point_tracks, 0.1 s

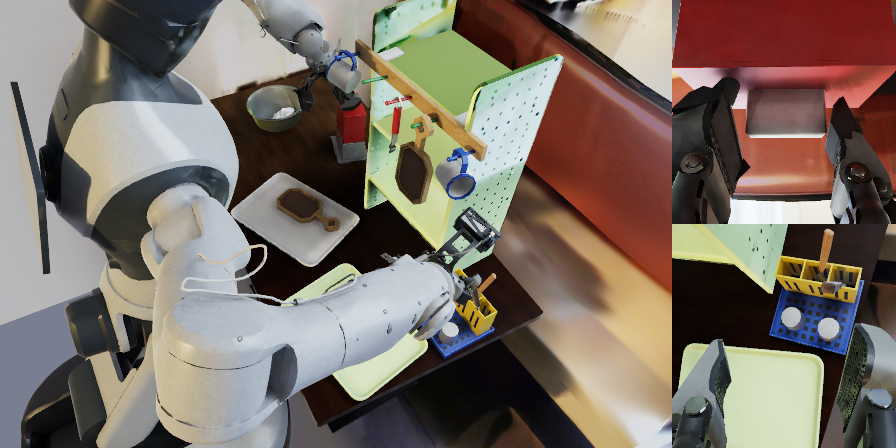R 211 85 928, 44 -8 90, 68 68 -27, 65. L 42 -353 1470, 47 48 74, -20 -75 62, 47. Camera 1077, 0 -65 -76
0: (436.4, 283.3, 0.820)
1: (436.6, 254.7, 0.939)
2: (472.0, 288.3, 0.916)
10: (330.6, 69.8, 1.382)
11: (348.4, 92.5, 1.491)
12: (353.6, 106.7, 1.449)

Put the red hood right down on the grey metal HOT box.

0: (436.3, 283.4, 0.820)
1: (436.3, 254.6, 0.940)
2: (472.0, 288.5, 0.916)
10: (330.3, 70.2, 1.382)
11: (347.6, 90.7, 1.497)
12: (354.3, 109.1, 1.443)
